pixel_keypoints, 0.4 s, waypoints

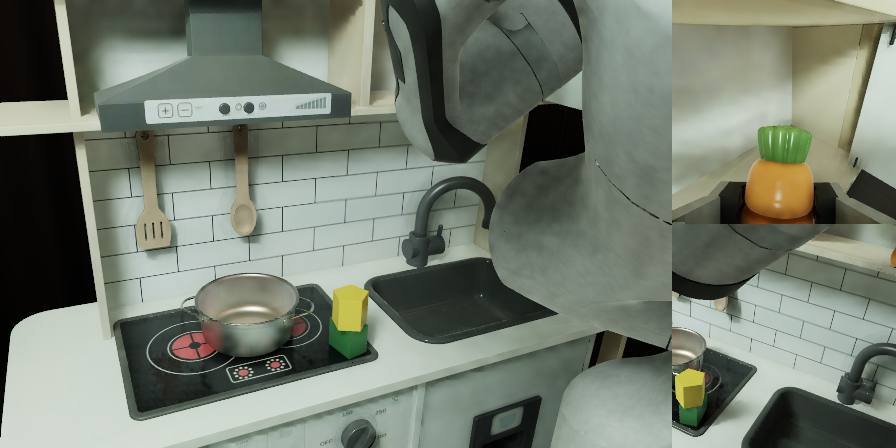R 182 -204 740, 29 12 95, 93 18 -31, 36. Camera 397, 4 -92 -39

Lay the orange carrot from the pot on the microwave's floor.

R627226548615282539653286541
